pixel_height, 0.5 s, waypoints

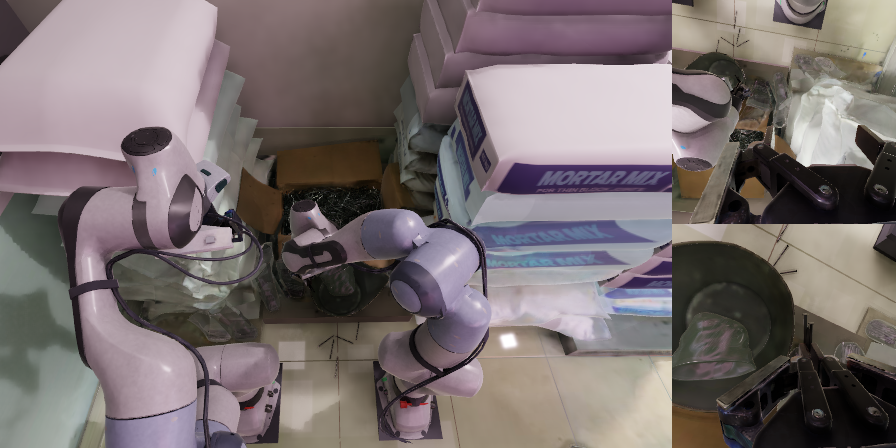R -79 1136 495, 0 97 -26, -88 -12 -45, 8. L -269 700 401, -1 100 8, -98 0 -19, 88. Camera 1379, 1 84 54, 100 -2 0

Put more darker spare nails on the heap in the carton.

R330237284520499489492 L214242679500500500501
